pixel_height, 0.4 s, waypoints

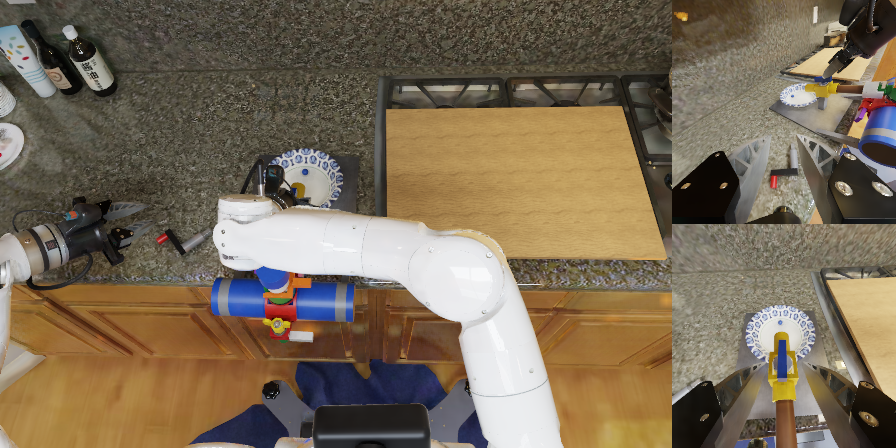R -150 870 538, 8 77 64, 99 -1 -12, 42. L -420 839 502, 62 49 61, 60 19 -77, 33. Camera 1031, -6 87 49, 100 7 0

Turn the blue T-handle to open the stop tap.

R282207205499500502501 L149214192500500500501
